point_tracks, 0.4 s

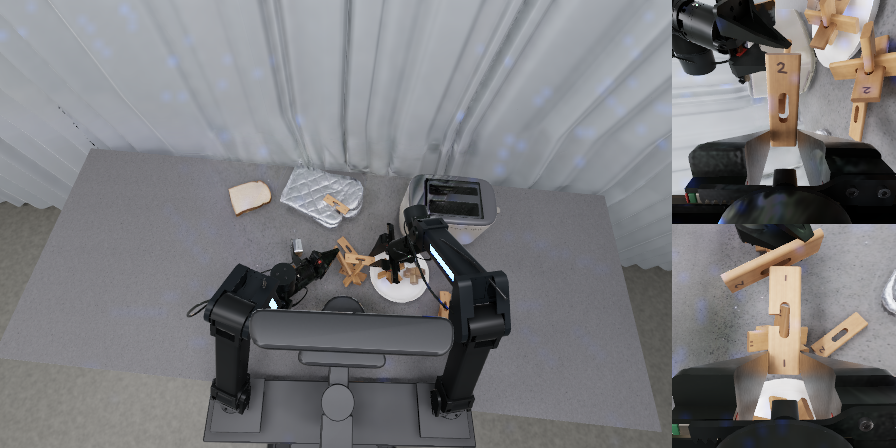R 104 104 960, -64 36 68, 0 -89 46, 27. L -4 85 949, 75 -49 45, -21 47 86, 27. Camera 1054, 1 -39 -92
0: (404.7, 247.2, 0.878)
1: (372.6, 267.9, 0.949)
2: (371.7, 252.6, 0.970)
10: (301.2, 277.6, 0.895)
11: (333.1, 257.2, 0.969)
12: (336.4, 250.7, 0.929)

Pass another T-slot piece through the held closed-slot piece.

0: (402.9, 247.7, 0.881)
1: (371.5, 266.7, 0.955)
2: (370.7, 255.3, 0.972)
10: (301.1, 277.6, 0.896)
11: (333.4, 256.5, 0.965)
12: (336.0, 251.5, 0.935)
